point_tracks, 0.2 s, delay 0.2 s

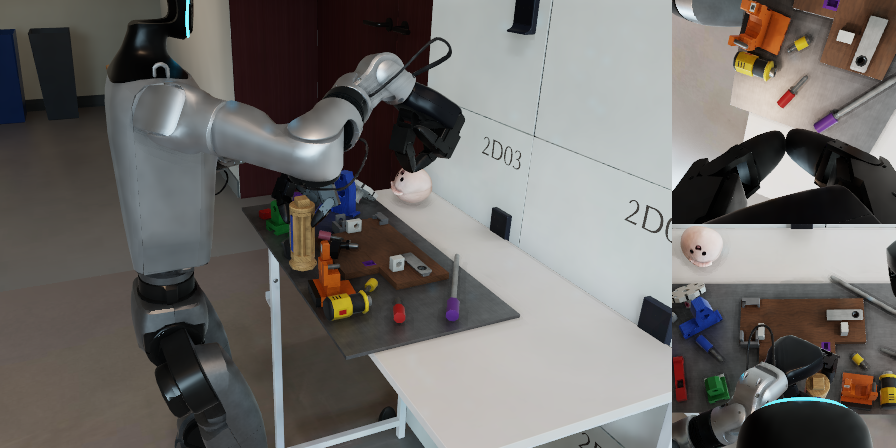R 113 -76 906, -19 95 26, 77 -1 63, 0, tips -13 84 121, -12 91 121, -50 44 58. L -56 -6 1026, -16 99 -4, 93 13 -35, 34, tips 10 63 124, 12 105 131, 46 41 54. Camera 514, 1 -92 -40
0: (432.9, 88.5, 0.875)
1: (408.8, 171.1, 0.899)
2: (418.4, 171.7, 0.912)
3: (-0.013, 0.084, 0.121)
4: (-0.012, 0.091, 0.121)
5: (-0.050, 0.044, 0.058)
10: (313.8, 148.6, 1.031)
11: (317.1, 222.3, 1.017)
12: (287.3, 218.0, 1.036)
13: (0.010, 0.063, 0.124)
14: (0.012, 0.105, 0.131)
15: (0.046, 0.041, 0.054)

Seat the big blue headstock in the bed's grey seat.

0: (433.0, 88.5, 0.875)
1: (408.9, 171.1, 0.899)
2: (418.5, 171.7, 0.912)
4: (-0.012, 0.092, 0.121)
10: (315.0, 154.9, 1.036)
11: (309.0, 227.0, 1.028)
12: (298.0, 225.4, 1.035)
